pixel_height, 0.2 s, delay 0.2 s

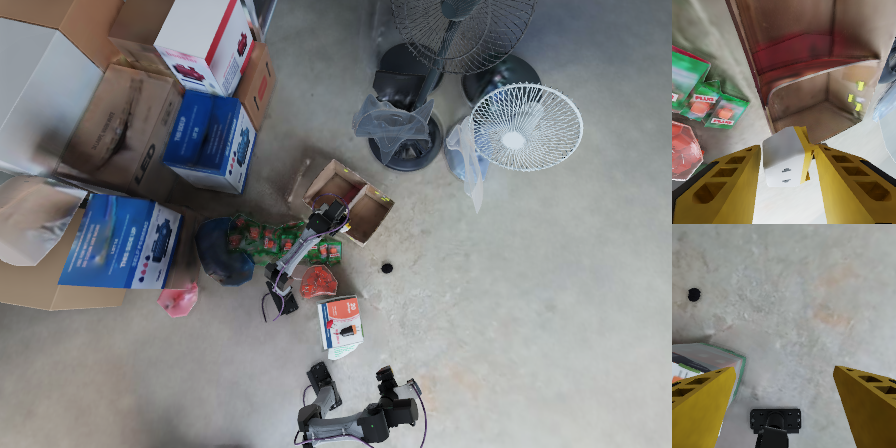R 220 1145 -320, 43 88 21, 45 0 -89, 93. L 18 1221 294, 32 92 21, 67 -38 63, 48. Camera 1452, 0 97 23, 100 0 0

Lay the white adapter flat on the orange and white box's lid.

R397384308 L341254261502537498456
